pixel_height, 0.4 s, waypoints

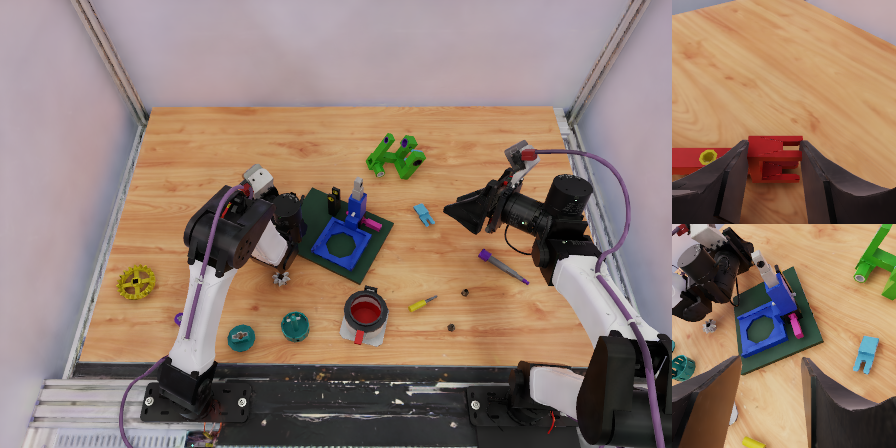R 213 740 491, -77 17 61, 62 40 67, 47. L -229 906 642, -70 1 72, 71 -10 70, 38. Camera 954, -2 86 52, 100 2 0

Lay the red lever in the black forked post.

R458203214500500500501 L245190048500500500516
